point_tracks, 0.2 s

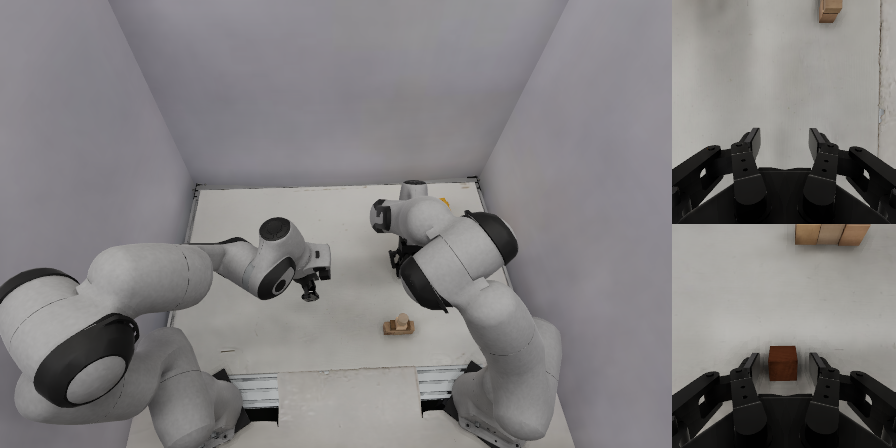R 246 166 1261, 3 89 46, -100 5 -4, 49. L -62 182 1073, 22 52 82, 4 84 -54, 50. Camera 1168, 1 -55 -84
0: (410.5, 242.0, 1.207)
1: (418.3, 272.0, 1.263)
2: (398.1, 273.1, 1.260)
10: (302.5, 269.1, 0.974)
11: (314.7, 298.0, 1.054)
12: (314.4, 275.7, 1.092)

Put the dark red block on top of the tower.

0: (410.5, 242.0, 1.207)
1: (412.5, 272.3, 1.262)
2: (403.9, 272.8, 1.261)
10: (302.6, 269.0, 0.974)
11: (314.7, 298.0, 1.054)
12: (314.4, 275.6, 1.092)
